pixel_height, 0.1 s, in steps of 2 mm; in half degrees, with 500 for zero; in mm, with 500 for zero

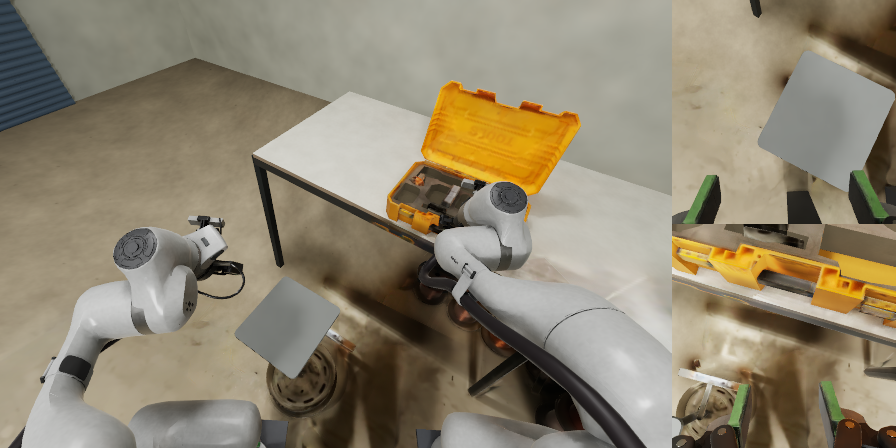R 373 680 594, 10 86 50, 96 4 -26, 52. L -298 684 449, 3 88 47, 100 -1 -6, 91. Camera 1938, 1 74 67, 100 -2 0

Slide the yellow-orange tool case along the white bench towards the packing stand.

R450220630501505497501
